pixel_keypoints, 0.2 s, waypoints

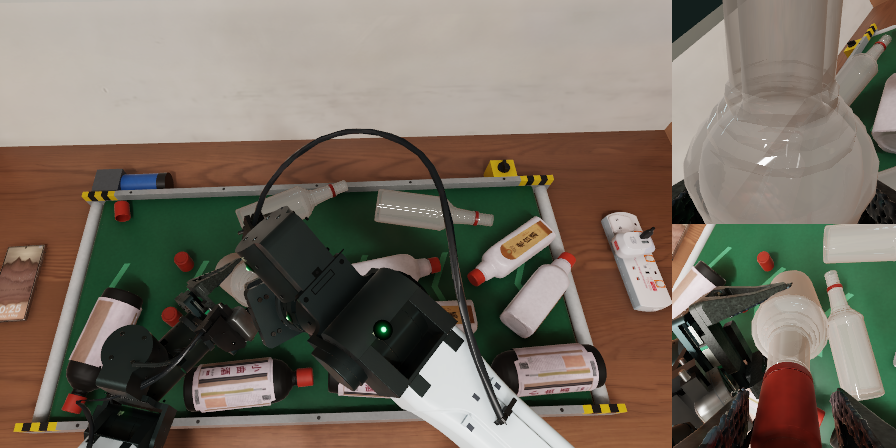R -77 81 545, -45 4 89, 83 -36 43, 43. L -128 84 653, 63 -65 43, 58 76 29, 66. Camera 843, -2 -48 -88

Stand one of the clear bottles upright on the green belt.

R481617480415614481464578485 L351675511421598508401566527
